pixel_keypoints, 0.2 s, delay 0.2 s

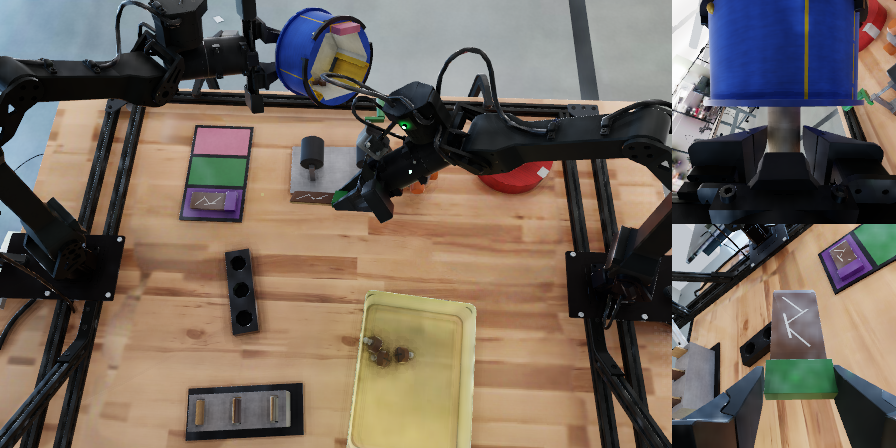R 11 -40 773, -82 40 42, 17 -54 83, 38. L -66 -282 796, 93 -20 31, -2 81 58, 30. Camera 863, -1 -37 -93

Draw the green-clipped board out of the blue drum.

R563435539502498557502485513 L386252500460250489459231511
